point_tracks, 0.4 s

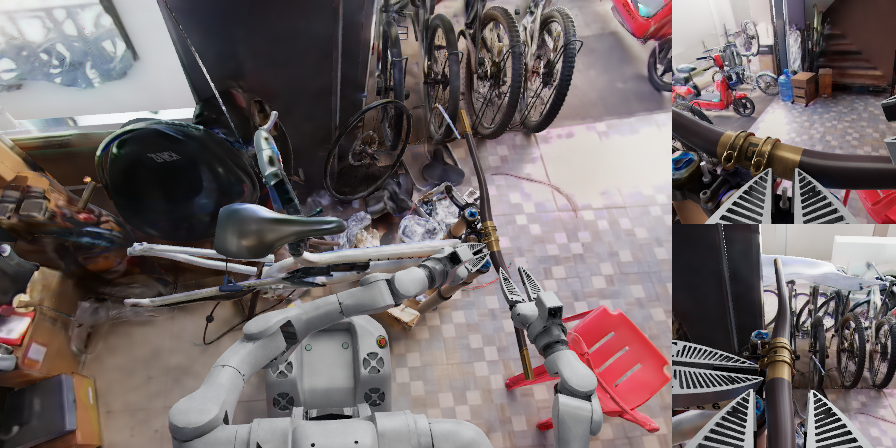R 469 130 1245, -12 -64 76, 99 -11 6, 44. L 413 76 1317, 78 -24 57, 46 84 -28, 16. Camera 2434, 1 -42 -91
0: (531.3, 307.6, 1.154)
1: (500.1, 274.1, 1.243)
2: (523.4, 271.3, 1.247)
10: (455.3, 263.2, 1.249)
11: (485.8, 256.3, 1.313)
12: (478.8, 245.5, 1.322)

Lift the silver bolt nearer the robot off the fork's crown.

0: (531.3, 307.6, 1.154)
1: (499.8, 274.2, 1.243)
2: (523.7, 271.3, 1.247)
10: (455.8, 263.9, 1.248)
11: (485.7, 255.9, 1.313)
12: (480.1, 247.2, 1.321)
